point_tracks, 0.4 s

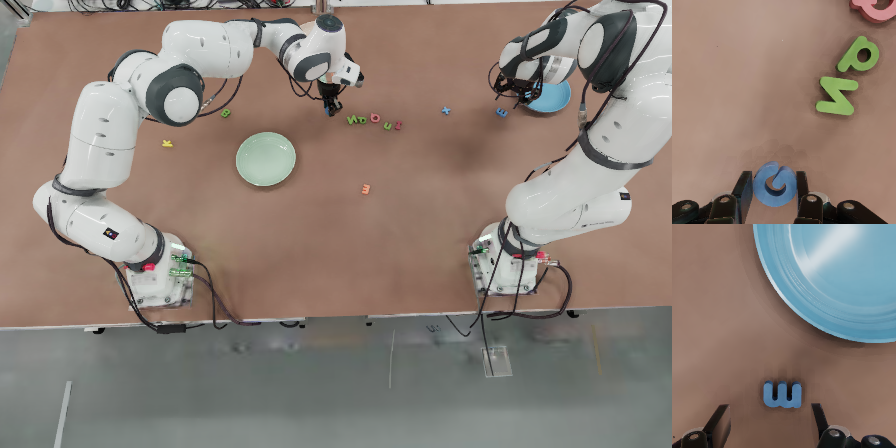R 584 -418 1257, -1 31 95, 84 52 -16, 59. L -23 -393 1262, 0 31 95, 47 84 -28, 32. Camera 1122, 0 -31 -95
0: (524.2, 77.6, 1.143)
1: (496.2, 96.4, 1.263)
2: (517.4, 107.2, 1.250)
10: (328.5, 86.1, 1.148)
11: (332.7, 115.1, 1.255)
12: (325.8, 103.8, 1.269)

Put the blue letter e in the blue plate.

0: (523.4, 81.0, 1.156)
1: (495.7, 99.2, 1.276)
2: (516.8, 110.0, 1.263)
10: (329.1, 88.0, 1.160)
11: (331.1, 113.2, 1.271)
12: (328.5, 108.8, 1.276)
